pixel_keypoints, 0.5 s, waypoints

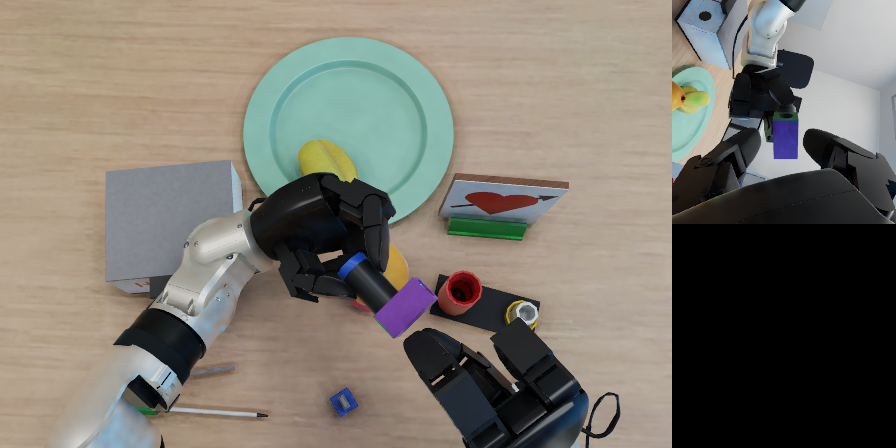R 66 86 484, -65 -70 29, -29 -12 -95, 36, tips -8 58 134, -10 102 129, -46 39 61. L 21 40 503, 49 59 -64, 70 -71 -12, 24, tips 2 70 124, 3 100 130, 44 45 57. Camera 728, -2 -27 -96

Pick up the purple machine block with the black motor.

R685825497571633502555636486t500500500i500500500 L460449499537563496516594491
